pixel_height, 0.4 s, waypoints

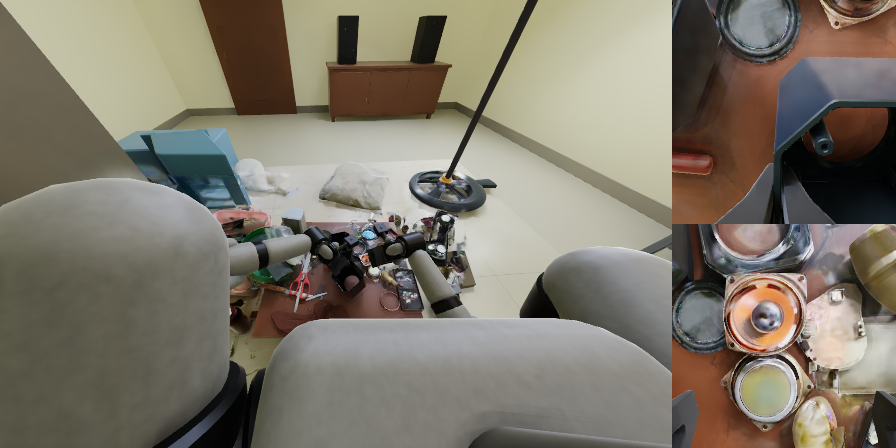R 171 621 427, -13 88 45, 95 -1 30, 81. L 17 636 390, 33 92 19, 58 -4 -81, 3. Base. Camera 737, 0 72 70, 100 0 0

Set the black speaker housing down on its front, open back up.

R380257115500500501501 L341268096500499501497 B500500500
